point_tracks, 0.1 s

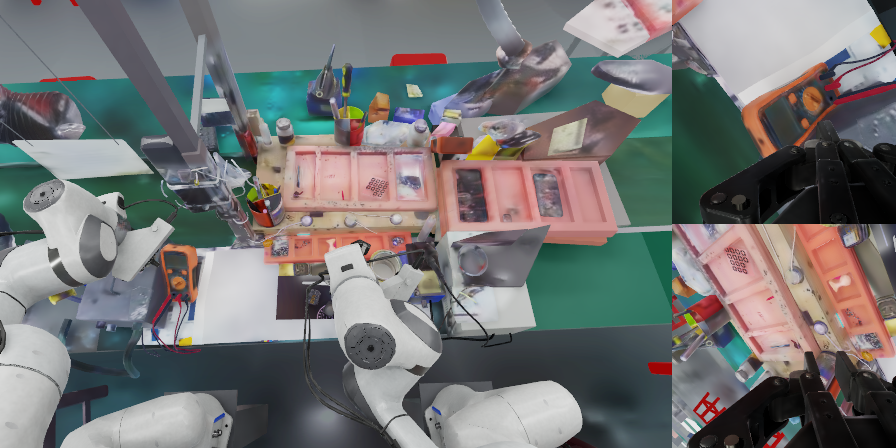R 23 71 843, -7 -28 96, -47 86 22, 20. L -446 95 930, 9 41 91, -52 79 -31, 0. Camera 1141, -1 -39 -92
0: (352.0, 278.3, 0.728)
1: (350.5, 248.2, 0.838)
2: (341.9, 263.4, 0.847)
10: (124.9, 244.7, 0.821)
11: (151.2, 265.9, 0.927)
12: (156.7, 259.2, 0.933)

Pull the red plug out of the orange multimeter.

0: (333.7, 281.2, 0.737)
1: (329.6, 250.3, 0.846)
2: (322.7, 266.6, 0.855)
10: (129.1, 241.0, 0.841)
11: (156.0, 264.1, 0.944)
12: (161.0, 257.3, 0.951)
